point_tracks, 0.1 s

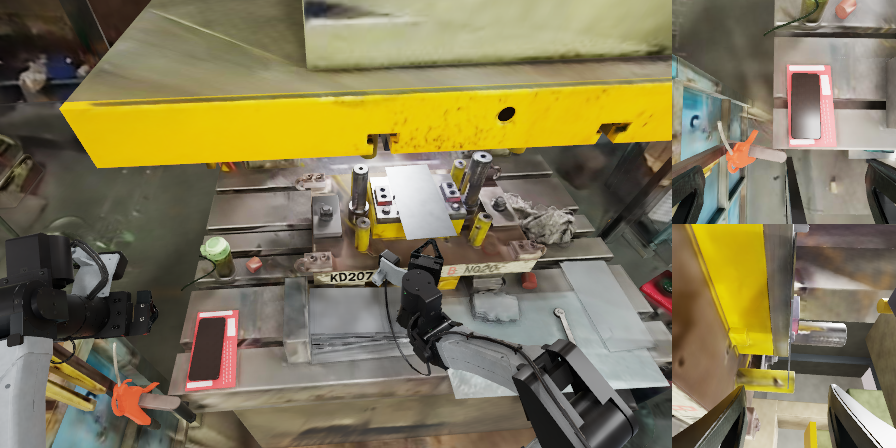R 211 64 816, 35 -65 67, -3 -73 -69, 51. L -366 158 618, -3 25 97, 100 -8 5, 98. Camera 870, -1 -67 -74
0: (418.6, 293.7, 0.735)
1: (426.6, 262.5, 0.840)
2: (431.3, 241.4, 0.792)
10: (75.9, 315.8, 0.502)
11: (157.9, 313.1, 0.621)
12: (87.3, 319.4, 0.615)

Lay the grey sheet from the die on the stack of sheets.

0: (418.6, 291.1, 0.727)
1: (426.2, 257.0, 0.829)
2: (431.5, 237.0, 0.777)
